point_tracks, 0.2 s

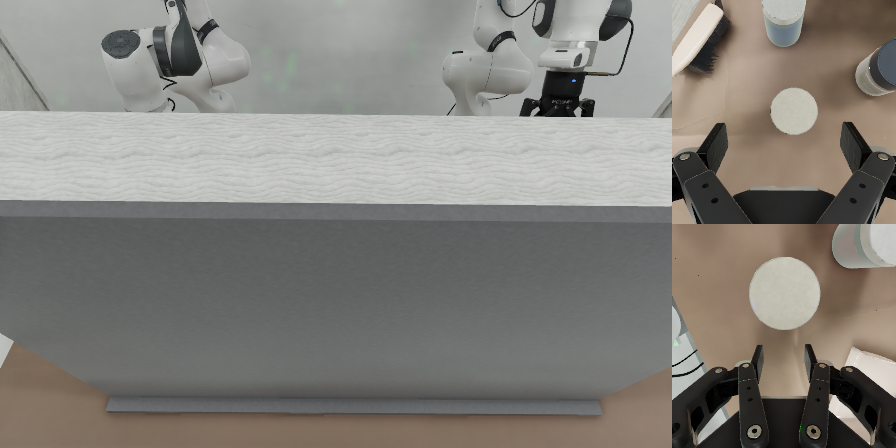R -409 -132 1013, -2 61 79, -19 78 -60, 47. L 478 -173 897, -1 91 42, -100 -1 -1, 88. Camera 879, 1 -60 -80
0: (159.4, 135.2, 0.917)
1: (180.8, 163.2, 1.033)
2: (169.4, 181.6, 0.992)
10: (561.4, 91.5, 0.846)
11: (524.4, 147.0, 0.896)
12: (571.9, 147.4, 0.897)

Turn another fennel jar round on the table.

0: (161.2, 138.7, 0.923)
1: (185.6, 160.4, 1.051)
2: (167.7, 190.3, 0.987)
10: (561.3, 91.5, 0.846)
11: (524.4, 147.1, 0.897)
12: (571.9, 147.4, 0.897)
